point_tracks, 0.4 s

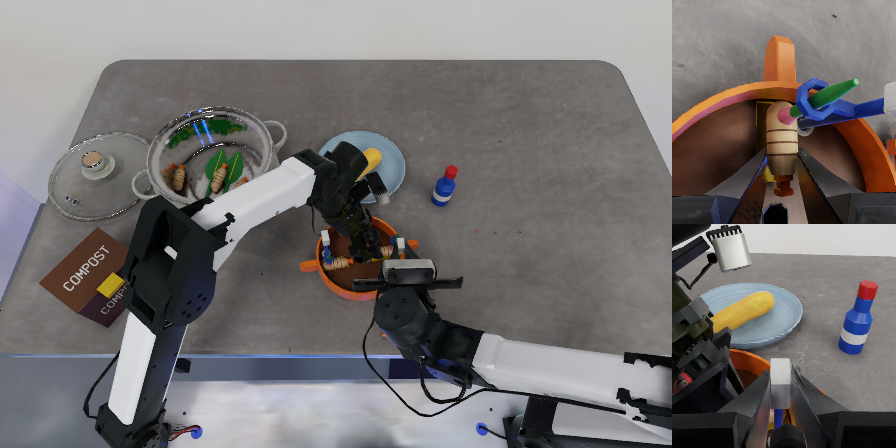R 109 41 675, -1 -68 73, 100 -1 1, 12. L 77 51 753, 57 58 59, 18 61 -77, 18. Camera 739, 0 -47 -88
0: (411.2, 307.3, 0.587)
1: (391.3, 248.3, 0.675)
2: (409.9, 248.1, 0.675)
10: (340.9, 213.4, 0.683)
11: (379.3, 257.9, 0.739)
12: (373.9, 244.5, 0.768)

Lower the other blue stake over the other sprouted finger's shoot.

0: (412.4, 309.2, 0.597)
1: (394.1, 251.2, 0.685)
2: (405.7, 250.8, 0.685)
10: (340.8, 213.3, 0.683)
11: (377.9, 254.6, 0.746)
12: (375.1, 247.6, 0.761)
